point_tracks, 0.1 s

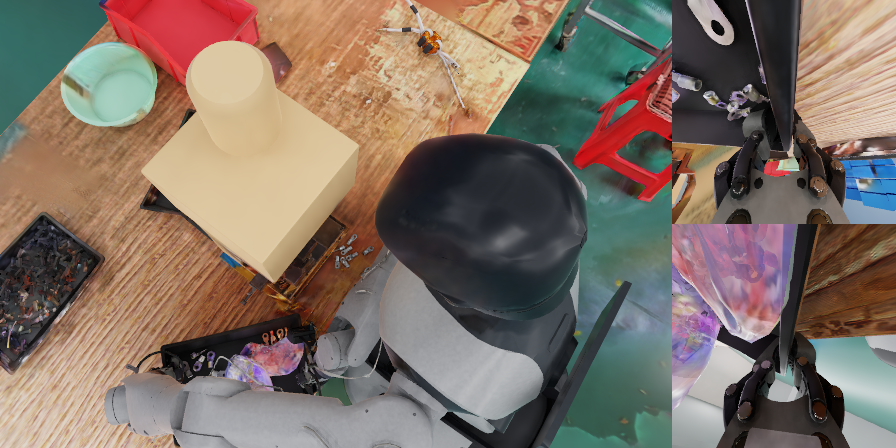R -78 412 1249, -40 55 73, 85 -7 52, 9. L -428 375 1248, -4 3 100, -97 22 -5, 11. Camera 1350, 0 -26 -97
0: (323.4, 367.7, 1.161)
1: (300.9, 384.6, 1.241)
2: (310.7, 381.9, 1.256)
10: (154.9, 383.0, 1.128)
11: (164.4, 370.5, 1.247)
12: (176.4, 367.6, 1.249)

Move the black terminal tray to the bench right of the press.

0: (323.4, 368.3, 1.148)
1: (302.2, 385.2, 1.230)
2: (309.1, 383.3, 1.241)
10: (152.6, 383.8, 1.116)
11: (164.7, 370.5, 1.236)
12: (172.4, 368.6, 1.237)
